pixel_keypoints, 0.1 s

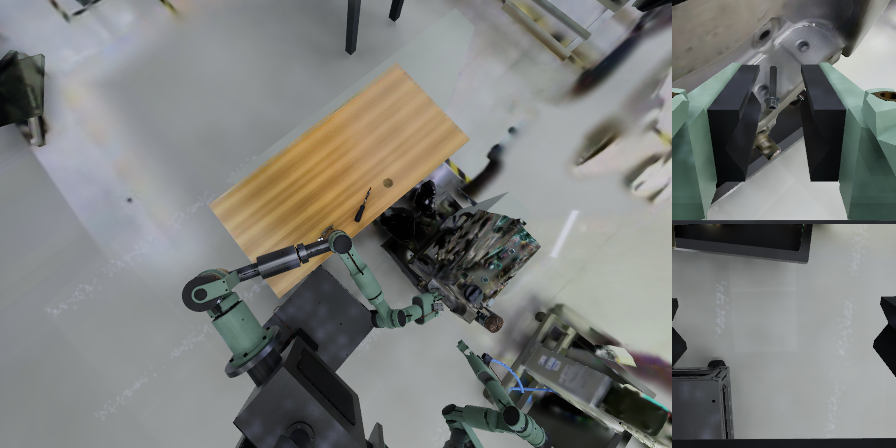R 562 532 990, 17 -6 98, 72 69 -8, 75. L 435 328 987, 70 8 71, 4 99 -15, 18. Camera 1191, 0 -14 -99

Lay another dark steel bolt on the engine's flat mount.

L589623491603626490602607492
